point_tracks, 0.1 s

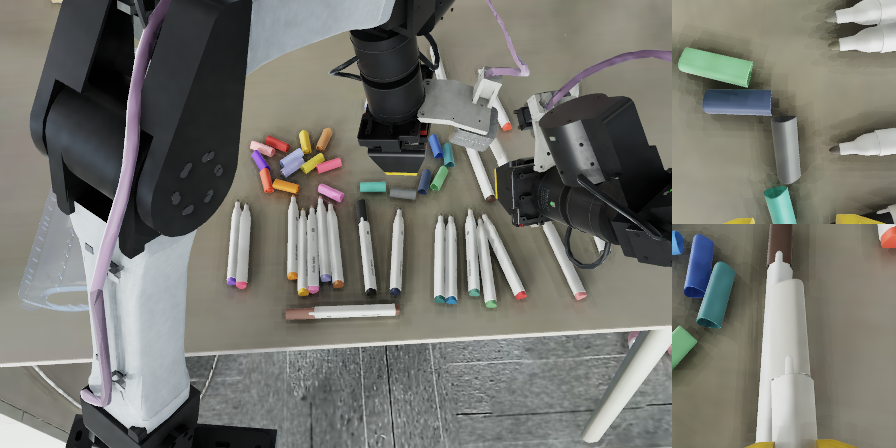R 208 -55 667, -21 -25 94, 97 -18 17, 11. L 81 -79 650, 23 52 82, -20 85 -48, 23. Camera 606, -4 -53 -85
0: (578.8, 198.1, 0.553)
1: (503.1, 179.0, 0.664)
2: (527.5, 174.6, 0.669)
10: (391.5, 77.0, 0.551)
11: (405.1, 169.5, 0.639)
12: (410.4, 139.6, 0.660)

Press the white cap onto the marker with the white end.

0: (567.6, 205.6, 0.571)
1: (516.3, 182.8, 0.686)
2: (532.9, 181.1, 0.686)
10: (389.4, 82.7, 0.570)
11: (401.8, 173.4, 0.657)
12: (404.8, 144.0, 0.679)
